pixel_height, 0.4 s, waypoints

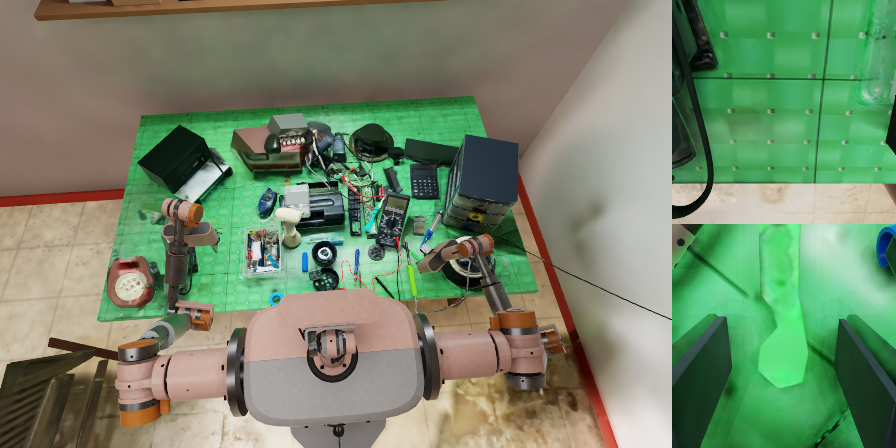R 323 1334 546, -24 94 26, 73 -1 68, 39. L -459 1186 525, 0 100 1, 100 0 8, 78. Camera 1353, 0 88 47, 100 0 0

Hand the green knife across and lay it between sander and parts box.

R423261014500500500499 L203250167
